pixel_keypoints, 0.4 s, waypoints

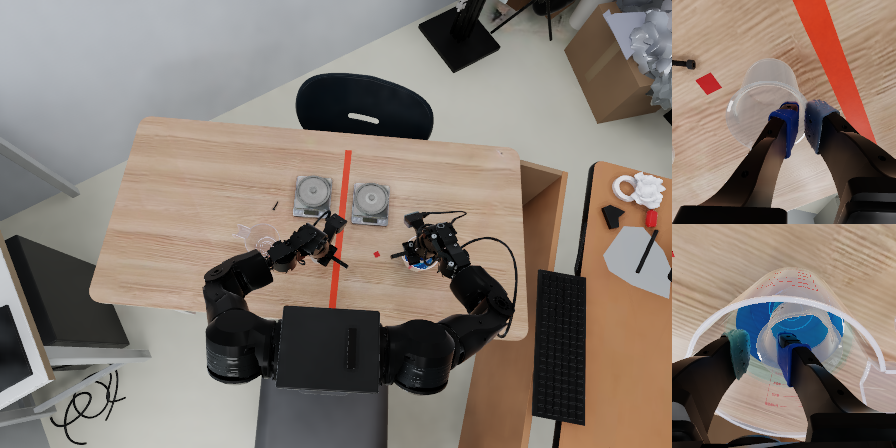R 212 85 1152, -10 32 94, 95 -24 18, 15. L -33 85 1152, 11 28 95, 83 51 -24, 5. Camera 1182, 1 -30 -96

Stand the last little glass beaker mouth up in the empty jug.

R591528492574548493583544492 L480530492491549493485543492
